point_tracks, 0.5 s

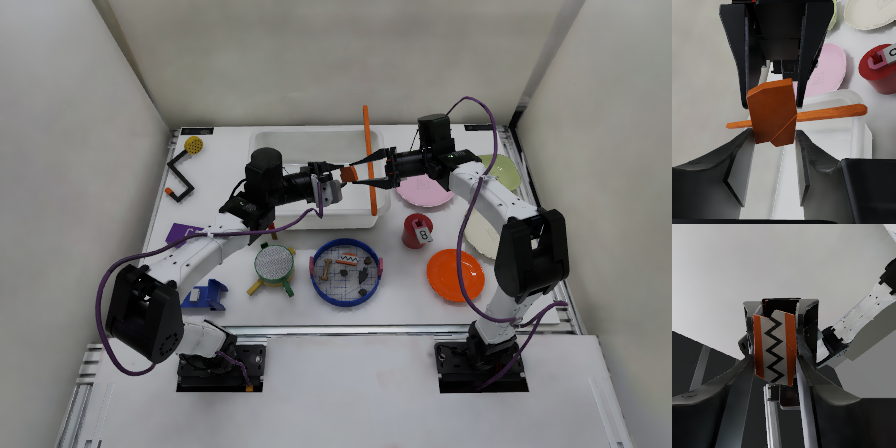R 46 -111 841, -97 13 22, 17 97 17, 34. L 12 -107 848, 92 -24 30, 19 96 20, 32. Camera 959, 0 -52 -85
0: (412.1, 164.5, 0.814)
1: (354.8, 161.0, 0.836)
2: (358.7, 185.4, 0.845)
10: (289.3, 187.3, 0.811)
11: (343.5, 187.2, 0.853)
12: (339.1, 164.0, 0.843)

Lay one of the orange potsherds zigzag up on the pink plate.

0: (412.3, 163.9, 0.812)
1: (356.1, 168.1, 0.836)
2: (357.5, 177.2, 0.840)
10: (289.5, 187.4, 0.812)
11: (342.3, 180.2, 0.850)
12: (340.6, 171.3, 0.846)
